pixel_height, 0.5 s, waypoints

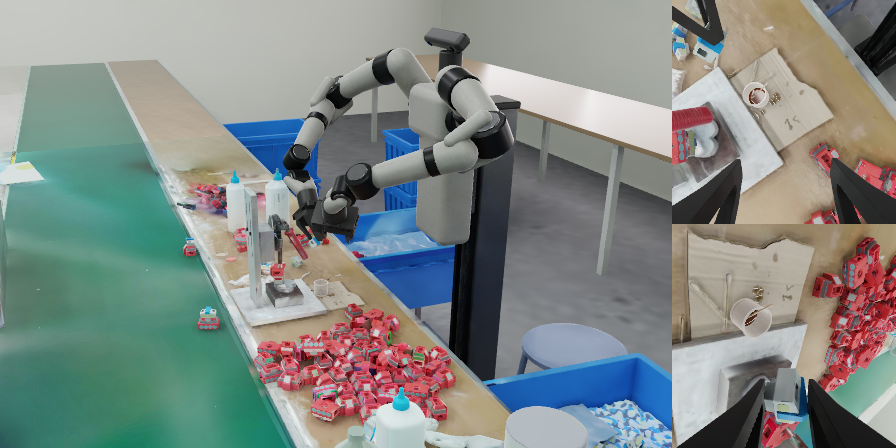R -51 711 1832, 22 76 -62, 45 -64 -63, 26. L 2 646 1680, 5 82 56, 97 9 -23, 55. Camera 853, 0 34 94, 100 0 0

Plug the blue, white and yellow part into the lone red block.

R327234168478488478474 L332232210525524503485
